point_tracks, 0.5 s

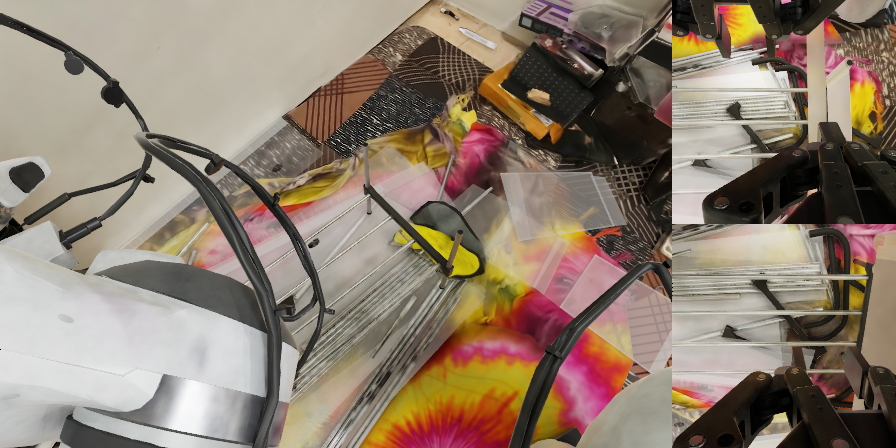R -159 177 466, 0 41 91, -79 56 -25, 35. L -261 137 457, 28 74 61, -80 53 -28, 1. Camera 890, 0 -44 -90
0: (144.3, 378.0, 0.356)
1: (211.1, 370.5, 0.473)
2: (167.1, 403.6, 0.459)
10: (5.9, 278.2, 0.384)
11: (81.0, 359.3, 0.454)
12: (100.1, 346.9, 0.460)

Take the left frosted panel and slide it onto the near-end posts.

0: (147.6, 375.3, 0.350)
1: (213.2, 370.0, 0.467)
2: (168.0, 403.6, 0.452)
10: (74.5, 256.5, 0.427)
11: (135.8, 332.1, 0.498)
12: (151.4, 321.5, 0.504)
